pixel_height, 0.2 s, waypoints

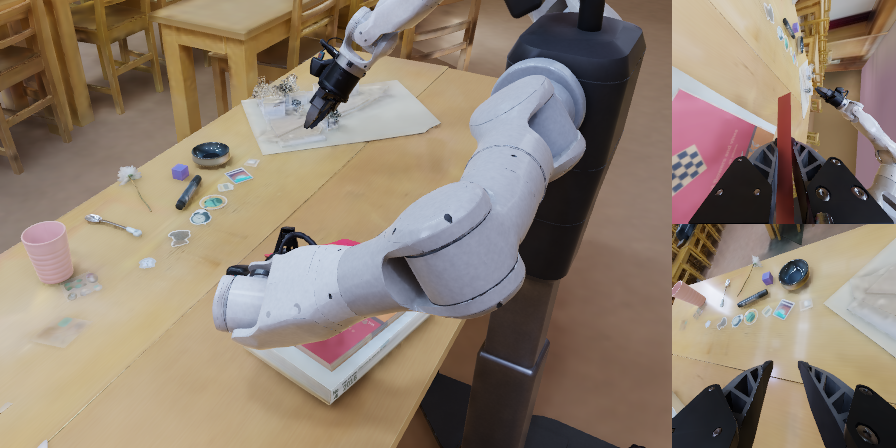R -53 687 1400, -57 81 -16, 32 39 86, 33. L -57 678 871, 16 38 91, 6 -92 38, 8. Camera 829, 0 57 82, 100 0 0

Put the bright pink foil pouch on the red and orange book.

R312125143499500500506 L306277140501502500493
